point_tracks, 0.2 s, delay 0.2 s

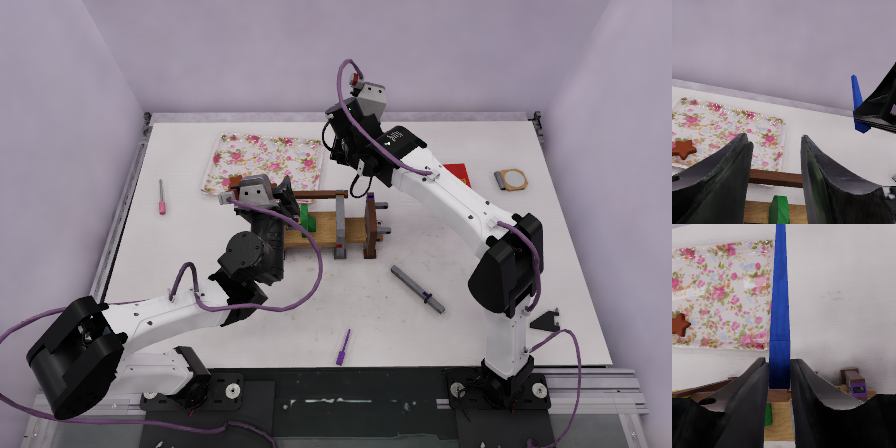R 20 -157 926, -9 -39 92, 96 19 18, 14. L -113 -80 836, -4 -94 34, 97 -11 -21, 38. Camera 952, 0 -53 -85
0: (352.7, 163.9, 0.816)
1: (337.5, 146.5, 0.923)
2: (353.5, 150.2, 0.929)
10: (274.8, 242.2, 0.794)
11: (290.3, 179.0, 0.830)
12: (261.2, 183.1, 0.842)

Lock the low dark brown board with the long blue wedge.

0: (343.2, 182.3, 0.773)
1: (329.0, 160.8, 0.878)
2: (338.5, 163.7, 0.883)
10: (269.1, 258.0, 0.826)
11: (282.9, 197.1, 0.866)
12: (254.5, 200.9, 0.875)
